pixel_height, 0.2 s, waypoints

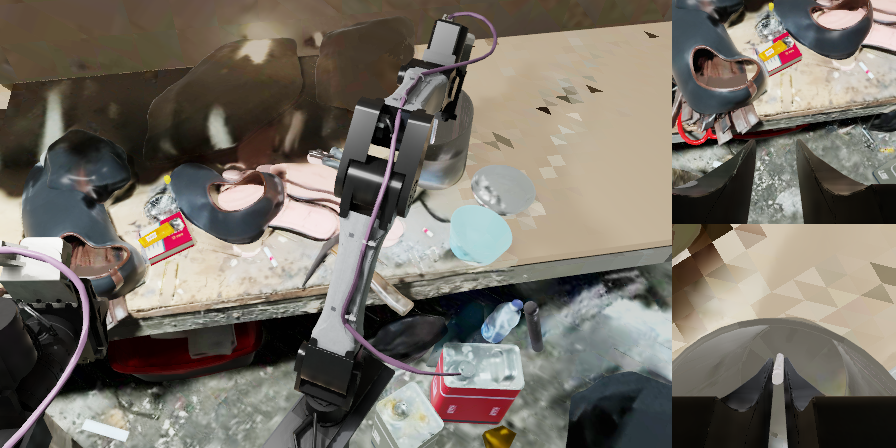R 203 745 841, 27 67 69, 93 0 -37, 7. L -298 615 344, -2 33 95, 100 0 2, 30. Camera 854, 1 80 61, 100 -1 0

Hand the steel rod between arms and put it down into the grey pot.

R435120094496499502493 L089303240500500500501
